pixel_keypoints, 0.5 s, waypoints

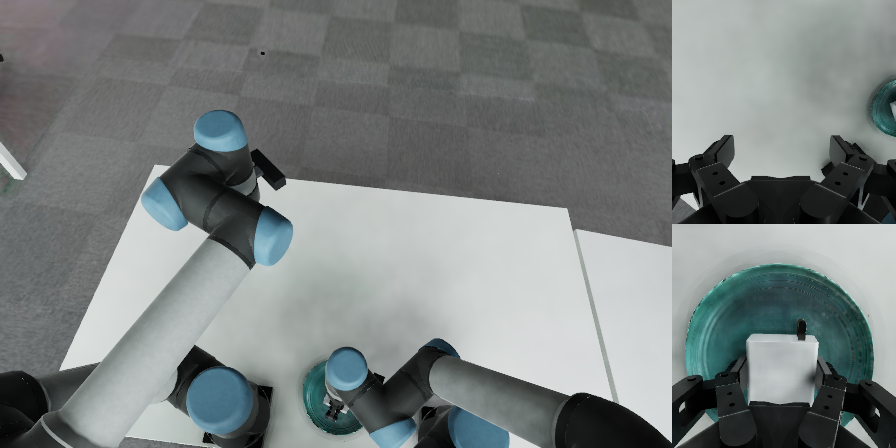R 12 417 988, -3 54 84, -39 77 -51, 55. L -184 8 874, -1 54 84, 65 64 -40, 85. Camera 1089, 3 -54 -84

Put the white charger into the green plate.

R507740501513726508497786495 L405456500
